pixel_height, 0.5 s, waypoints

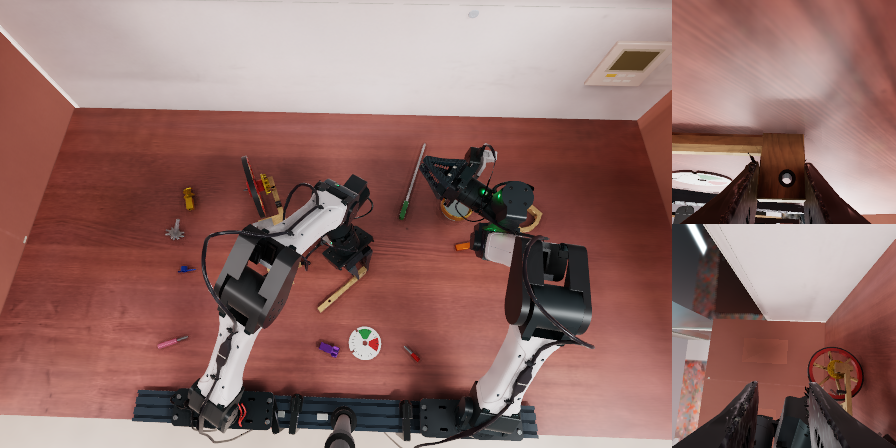R 186 737 434, -81 -8 58, -6 100 5, 29. L 49 903 254, 34 86 -37, 74 0 67, 25. Camera 934, -1 93 38, 100 1 0

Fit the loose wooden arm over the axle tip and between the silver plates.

R427165197500500500501 L360269032500500500475
